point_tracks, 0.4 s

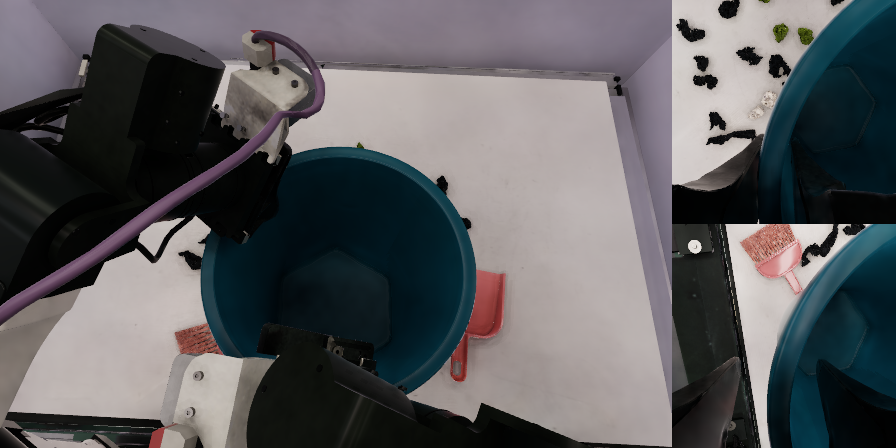R -34 155 392, -62 8 78, 18 -95 24, 59. L -76 -27 461, 46 -16 88, 76 58 -29, 17. Camera 763, 1 -34 -94
0: (394.6, 434.2, 0.299)
1: (289.5, 441.2, 0.383)
2: (306.8, 349.8, 0.402)
10: (178.0, 214.9, 0.356)
11: (277.5, 208.9, 0.456)
12: (252.7, 189.1, 0.466)

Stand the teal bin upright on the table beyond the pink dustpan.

0: (391.9, 433.5, 0.304)
1: (295.9, 407.2, 0.395)
2: (301.5, 379.7, 0.401)
10: (177.8, 214.4, 0.356)
11: (271.6, 203.8, 0.458)
12: (258.3, 193.2, 0.464)
